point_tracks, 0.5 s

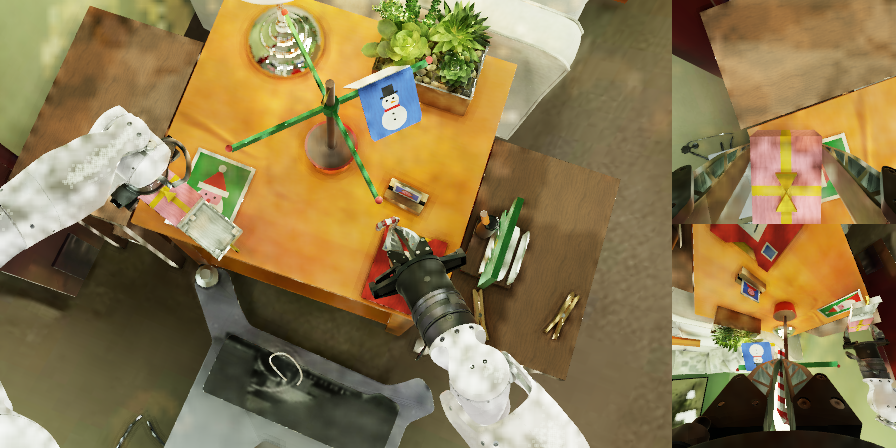R 91 8 1111, -32 -67 67, -93 34 -11, 8. L -332 -76 1302, -16 10 98, 62 -76 18, 72. Camera 1336, 0 -22 -98
0: (426.6, 286.4, 1.031)
1: (403.3, 226.3, 1.113)
2: (386.6, 232.4, 1.110)
10: (144.4, 169.9, 1.185)
11: (168.2, 162.4, 1.311)
12: (134.2, 201.0, 1.294)

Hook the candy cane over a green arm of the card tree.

0: (423.8, 276.0, 1.047)
1: (399.0, 218.1, 1.127)
2: (387.1, 222.4, 1.125)
10: (144.4, 169.9, 1.184)
11: (160.7, 170.9, 1.307)
12: (141.9, 192.1, 1.298)
